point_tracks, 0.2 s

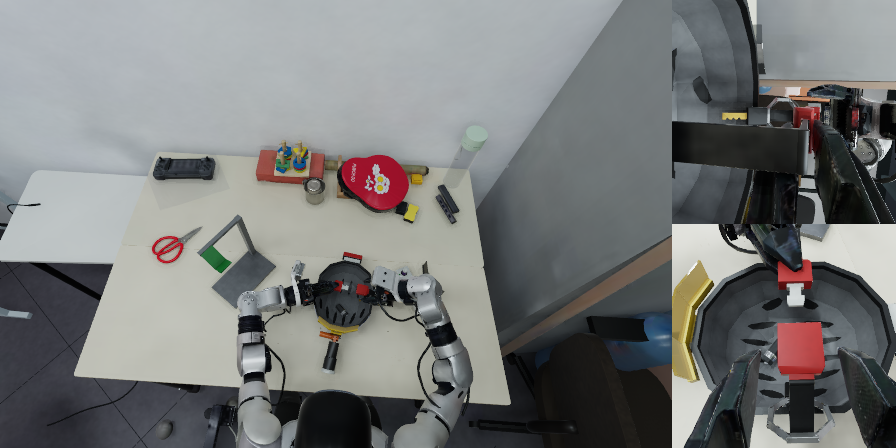R 79 176 937, -79 14 59, 22 -84 49, 47. L -5 168 953, 96 -19 21, 9 -49 -87, 11. Camera 1061, 2 -49 -87
0: (407.1, 288.8, 0.866)
1: (363.6, 302.4, 0.920)
2: (368.0, 278.9, 0.953)
10: (290.2, 296.8, 0.928)
11: (334.5, 284.3, 0.940)
12: (333.5, 288.1, 0.967)

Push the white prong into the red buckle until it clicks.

0: (404.5, 289.4, 0.871)
1: (361.0, 302.2, 0.925)
2: (365.5, 279.0, 0.957)
10: (290.2, 296.8, 0.928)
11: (334.3, 284.9, 0.945)
12: (333.7, 287.5, 0.962)
